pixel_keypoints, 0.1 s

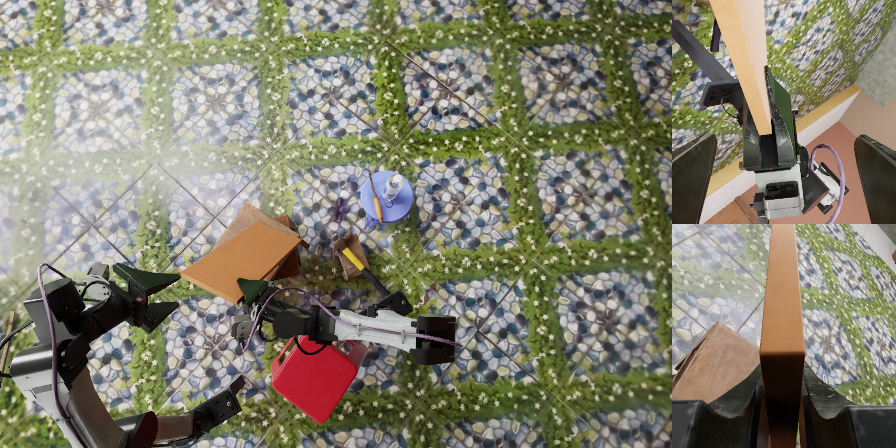R -242 156 835, -93 -33 16, 23 -86 -45, 15. L -362 149 727, 45 -38 80, 29 -79 -54, 87. Camera 1483, 0 -17 -99

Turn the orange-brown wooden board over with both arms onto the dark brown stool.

R444615482399590467401582472 L284652500
